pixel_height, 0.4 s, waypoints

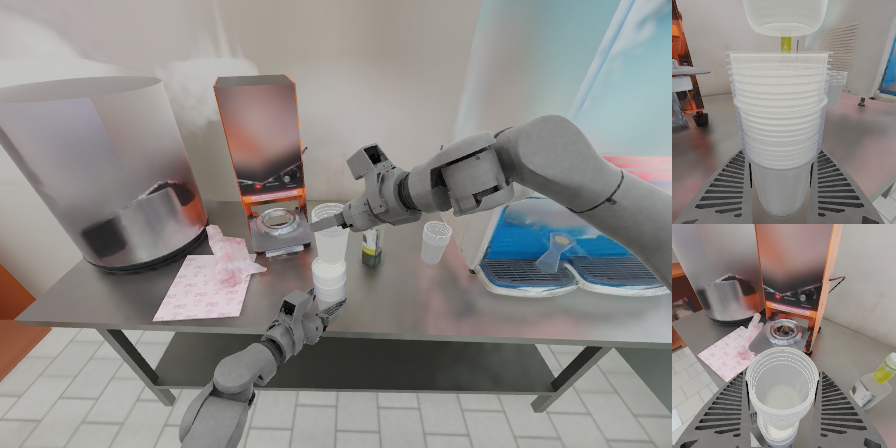R -11 346 500, -51 61 60, 77 1 64, 92. L -20 605 496, 48 31 82, 87 0 -50, 81. Base. Camera 679, 0 59 81, 100 1 0

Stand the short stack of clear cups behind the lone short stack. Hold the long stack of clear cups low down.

R341215338500500499490 L330296074500499500493 B499500500
